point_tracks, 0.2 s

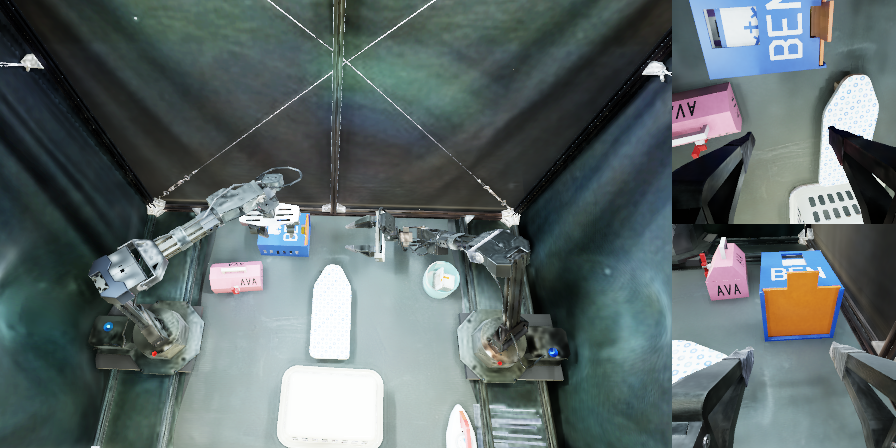R 39 39 1262, -98 1 18, 7 -90 43, 58. L -156 28 1142, 12 41 90, 99 -1 -13, 58. Camera 1255, 2 -43 -90
0: (389.1, 236.9, 1.241)
1: (348.3, 249.0, 1.245)
2: (349.8, 225.3, 1.279)
10: (266.9, 215.4, 1.033)
11: (292.8, 234.3, 1.137)
12: (264.8, 234.6, 1.146)

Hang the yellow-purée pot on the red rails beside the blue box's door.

0: (389.1, 236.9, 1.241)
1: (348.3, 249.2, 1.245)
2: (349.8, 225.0, 1.279)
10: (266.7, 216.1, 1.027)
11: (293.0, 235.1, 1.130)
12: (264.4, 235.0, 1.141)
